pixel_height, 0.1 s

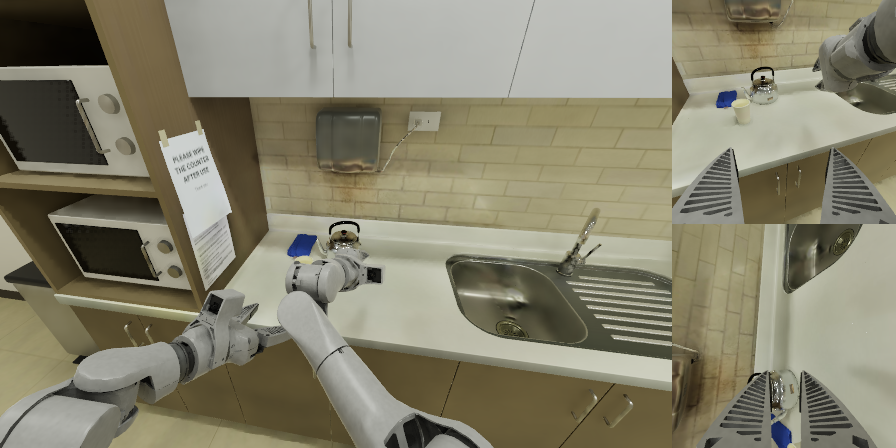R 79 501 637, 36 50 79, -4 85 -52, 39. L -146 503 443, 40 50 77, 89 0 -46, 119. Base. Camera 732, -1 50 87, 100 1 0

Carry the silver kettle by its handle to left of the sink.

R365264231500500500501 L276317229500500500500 B509497504
